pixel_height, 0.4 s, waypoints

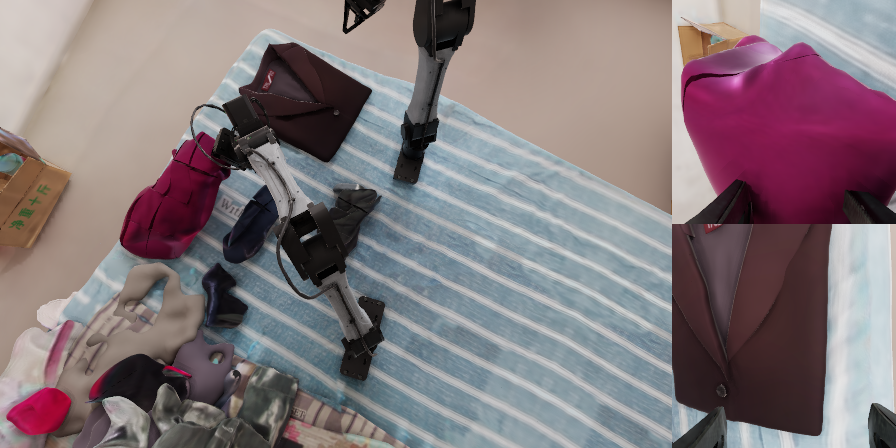R 45 706 700, -49 86 -18, 46 42 78, 69. L -297 757 345, -73 67 13, 66 74 -14, 41. Camera 1073, 0 98 21, 100 0 0

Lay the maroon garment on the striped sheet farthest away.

R353023367500500500501 L242159252497500483459
